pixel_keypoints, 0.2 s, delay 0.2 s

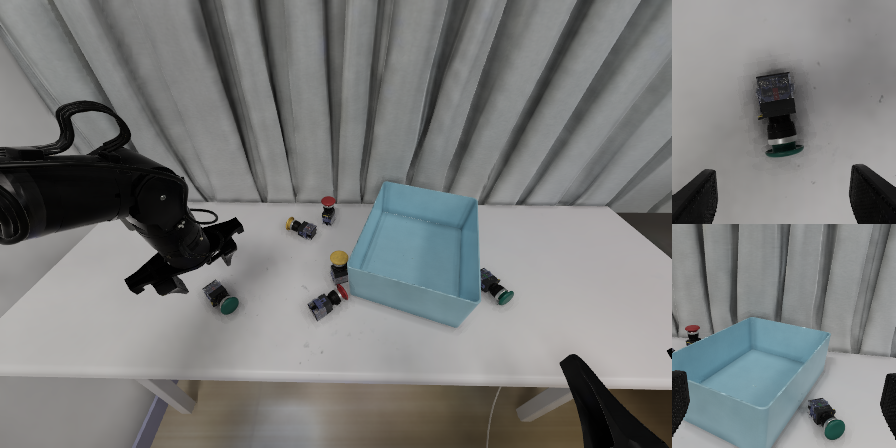R 270 127 240, -10 -64 76, 99 -9 6, 101. L -219 79 444, -11 54 83, 74 -52 44, 68. Camera 486, 0 -75 -66

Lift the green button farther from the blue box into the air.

L367515584400557556354601531
